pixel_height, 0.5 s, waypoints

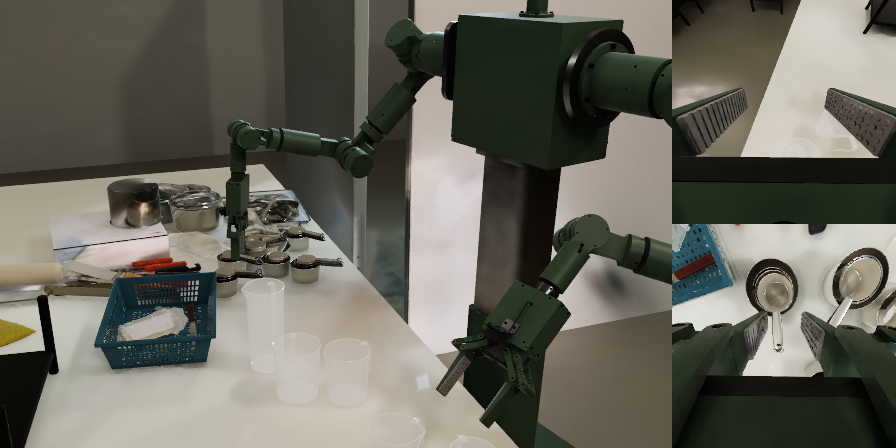R -272 745 1817, -5 100 0, 14 0 99, 42. L 187 623 899, -62 68 -40, -53 1 85, 85. Base. Camera 862, 0 34 94, 100 0 0

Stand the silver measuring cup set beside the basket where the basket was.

R244251128501496501501 L461409239500500500500 B500500500
